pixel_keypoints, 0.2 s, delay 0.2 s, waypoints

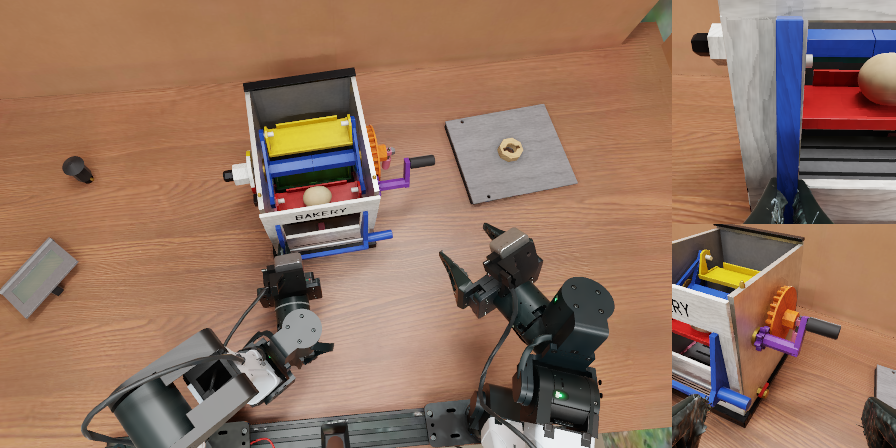R 189 29 706, -49 -68 55, 85 -52 11, 69. L -90 44 855, -17 -88 44, 98 -17 4, 8. Camera 947, -1 -34 -94

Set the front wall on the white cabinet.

R689628499604557499658506500 L456636504461535505437540505
